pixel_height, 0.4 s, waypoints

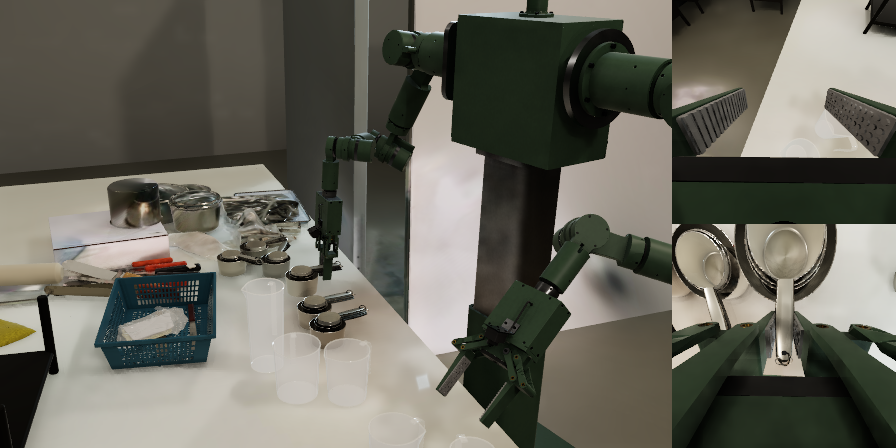R -29 772 1738, -5 100 -2, -36 0 93, 18. L 187 623 899, -62 68 -40, -53 1 85, 85. Base. Camera 862, 0 34 94, 100 0 0

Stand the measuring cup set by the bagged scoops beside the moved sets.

R325277076501502500482 L461409239500500501500 B500500500
